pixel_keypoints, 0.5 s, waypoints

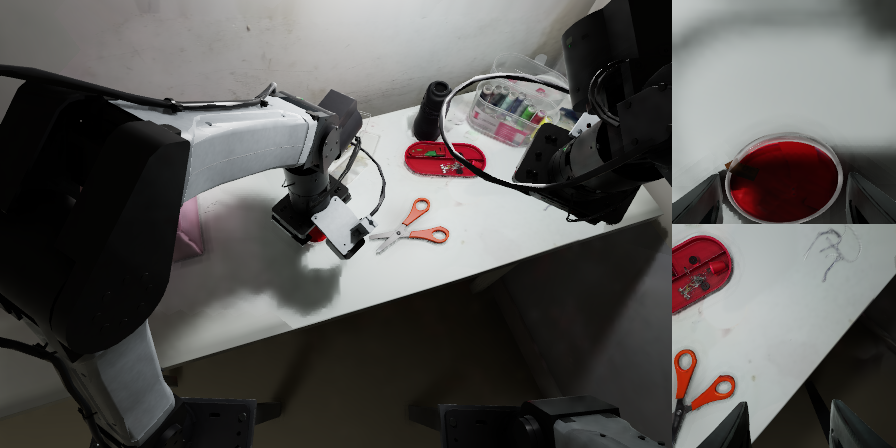R 255 -44 436, 23 7 97, 86 46 -24, 40. L -36 2 613, 1 44 90, -67 67 -32, 63. Camera 569, -2 -42 -91

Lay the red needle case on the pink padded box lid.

R757411500685428501739463498 L473446500466522505492483496
